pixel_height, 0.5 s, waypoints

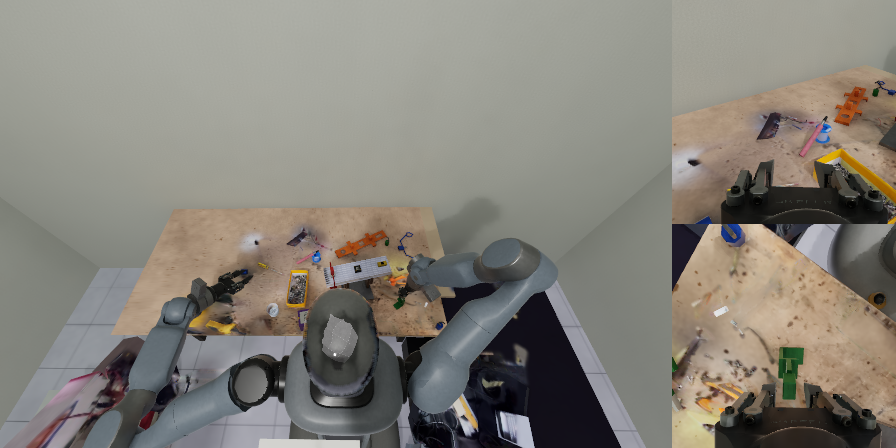R 260 1141 504, -9 99 15, -85 1 -53, 30. L -403 1030 555, 50 48 72, 82 1 -58, 45. Camera 1254, -2 78 62, 100 3 0

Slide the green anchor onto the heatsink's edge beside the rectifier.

R403295111500499500470 L248274224500500500502
